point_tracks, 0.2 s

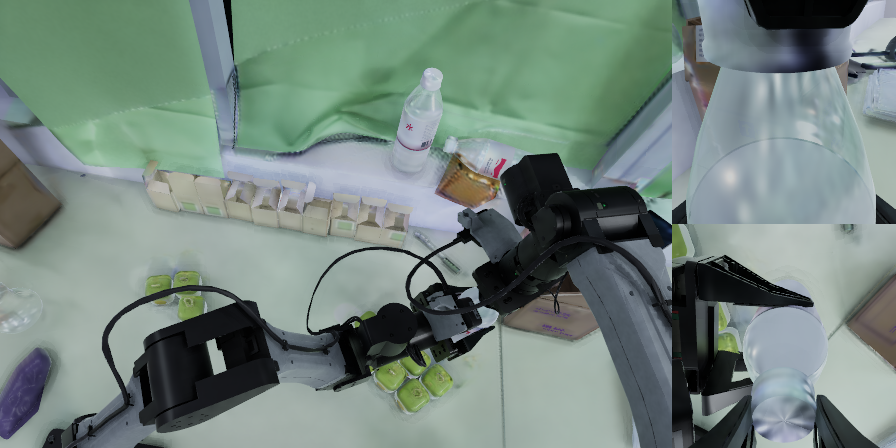R 226 99 641, -6 43 90, 86 -43 26, 31. L 225 138 722, 92 -26 28, 36 85 -39, 64. Camera 814, 5 -51 -86
0: (532.8, 264.2, 0.532)
1: (480.6, 302.1, 0.634)
2: (508.3, 285.2, 0.647)
10: (410.3, 334.5, 0.689)
11: (488.6, 334.8, 0.706)
12: (463.6, 286.4, 0.739)

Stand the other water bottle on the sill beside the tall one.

0: (532.0, 265.1, 0.536)
1: (479.5, 297.4, 0.641)
2: (507.6, 290.9, 0.648)
10: (410.6, 333.8, 0.689)
11: (481.9, 321.9, 0.716)
12: (468.7, 296.9, 0.734)
